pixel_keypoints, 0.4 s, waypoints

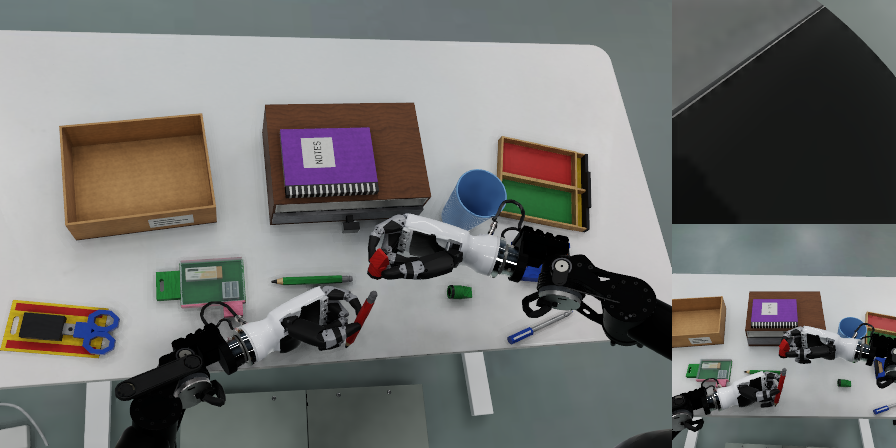R 52 52 761, -73 15 -66, -58 -64 50, 19, tips -45 124 183, -48 166 202, -49 123 148, -68 130 138, -87 137 128. L 34 134 834, 89 -8 -45, 33 -58 75, 10, tips 36 117 188, 39 165 199, 43 125 148, 65 130 140, 85 134 133. Camera 911, 17 -35 -92

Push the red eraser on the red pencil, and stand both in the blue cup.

R600537500546569506536553494i500500500 L454635496527623484523637493t500500500i500500500
